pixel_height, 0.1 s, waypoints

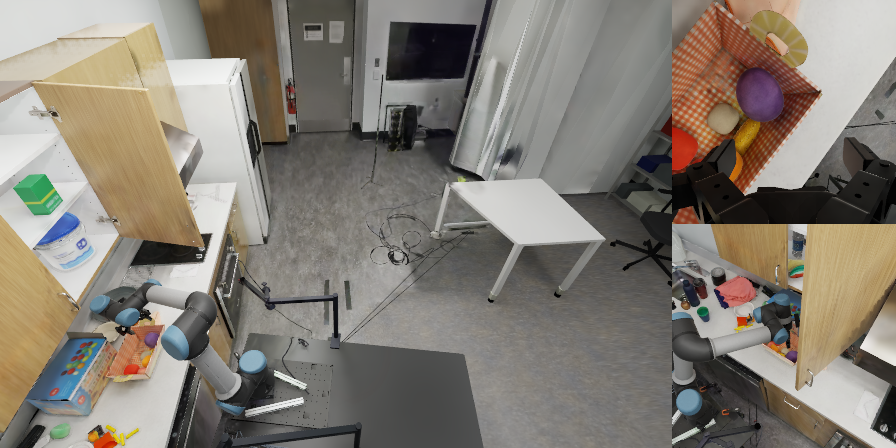R -955 1409 882, 13 96 24, 70 -26 66, 85. Camera 1821, 0 65 76, 100 0 0

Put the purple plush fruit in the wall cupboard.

R138334344499513487499
